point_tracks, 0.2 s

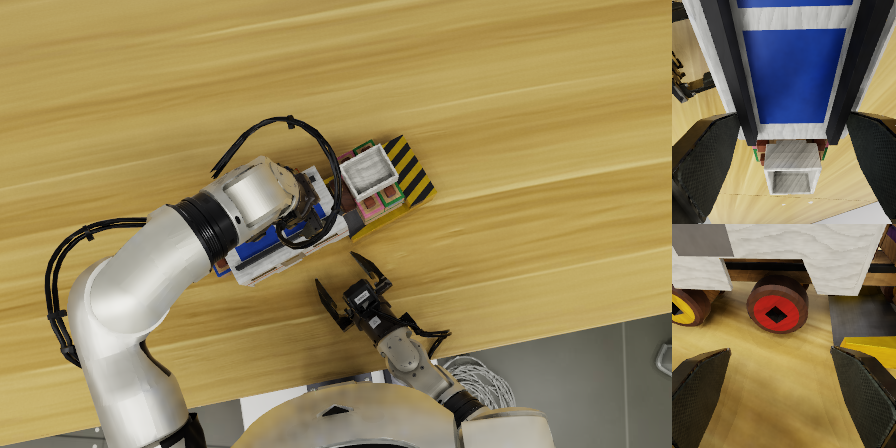R 3 72 857, -56 -67 49, 79 -60 9, 64. L -39 -25 737, 21 4 98, -48 -87 14, 64. Camera 894, 0 -20 -98
0: (385.5, 330.8, 0.798)
1: (316.0, 287.8, 0.853)
2: (359.5, 254.3, 0.860)
10: (278.1, 196.6, 0.620)
11: (291.5, 177.3, 0.743)
12: (321.8, 232.4, 0.731)

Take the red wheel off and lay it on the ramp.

0: (378.0, 333.1, 0.808)
1: (307.4, 289.5, 0.854)
2: (350.6, 255.9, 0.864)
10: (278.2, 196.5, 0.620)
11: (299.0, 190.4, 0.740)
12: (314.5, 218.6, 0.734)
